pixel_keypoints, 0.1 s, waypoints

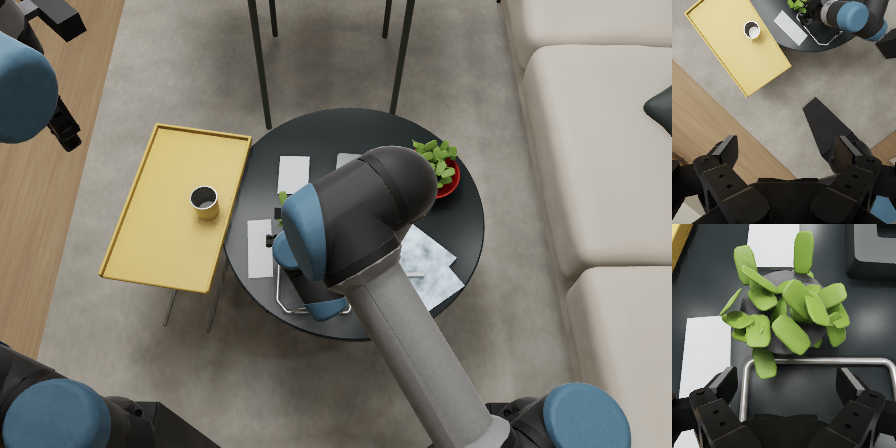R -90 37 1373, -2 -4 100, 100 1 2, 85. L -360 -128 717, -3 46 89, 73 62 -30, 85. Camera 1284, 2 -47 -88

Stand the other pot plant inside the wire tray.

R461521537441516533485517534
